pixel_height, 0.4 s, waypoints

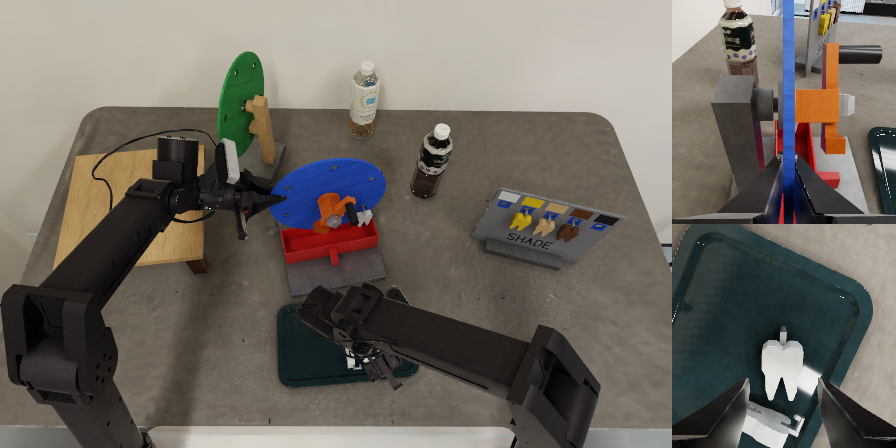R 80 808 207, 23 96 13, 48 0 -87, 41. L -91 665 434, 90 37 21, 22 0 -98, 5. Camera 873, 1 87 50, 100 -1 0

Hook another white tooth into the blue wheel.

R375347059500501500501 L280197207500500500495
